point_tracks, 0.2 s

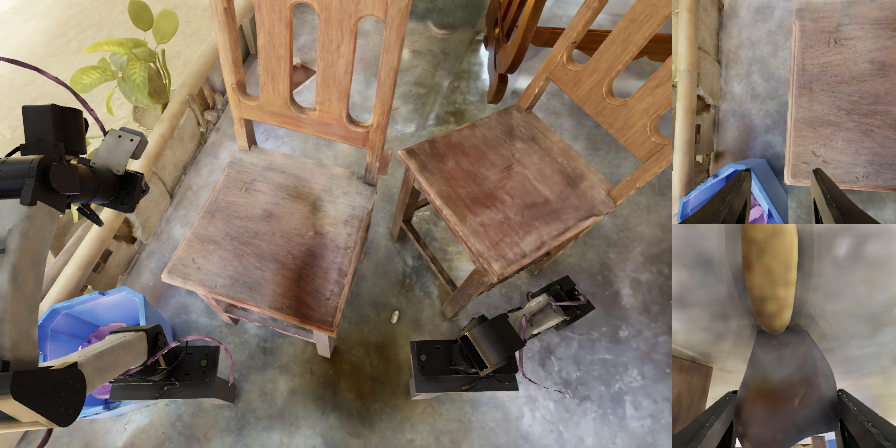R 425 375 1290, -49 31 82, -27 84 -48, 49. L -362 -67 704, 4 -6 100, 95 30 -2, 30. Camera 1367, 0 -47 -88
0: (495.0, 335.0, 1.192)
1: (466.3, 327.7, 1.307)
2: (463.9, 348.1, 1.274)
10: (89.8, 184.5, 0.584)
11: (147.8, 191.1, 0.703)
12: (121.4, 182.7, 0.704)

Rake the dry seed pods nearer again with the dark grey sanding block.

0: (494.6, 332.2, 1.181)
1: (465.1, 331.0, 1.286)
2: (464.2, 339.0, 1.274)
10: (89.8, 184.5, 0.584)
11: (147.8, 191.0, 0.703)
12: (121.6, 182.8, 0.704)
